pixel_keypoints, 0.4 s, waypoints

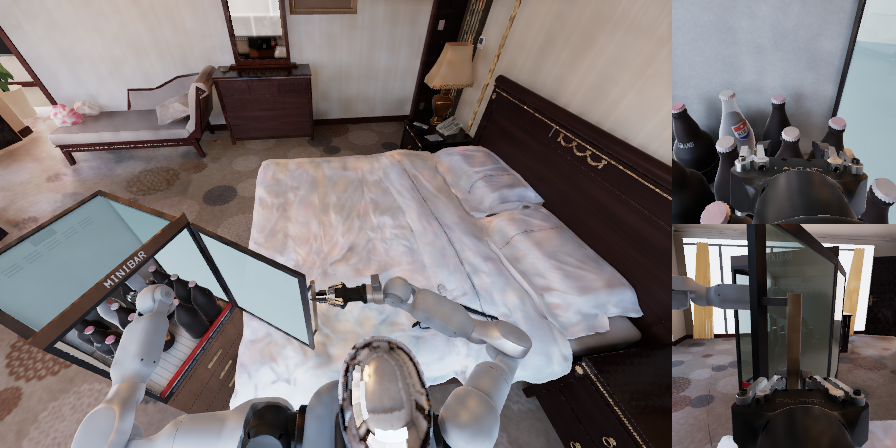R -81 260 921, -99 10 9, -1 -72 70, 17. L -778 252 1030, -70 4 71, 56 -59 58, 56. Camera 1261, 1 -70 -72

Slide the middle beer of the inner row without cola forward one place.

R512604501478611509479604496 L310601514316583516294607509
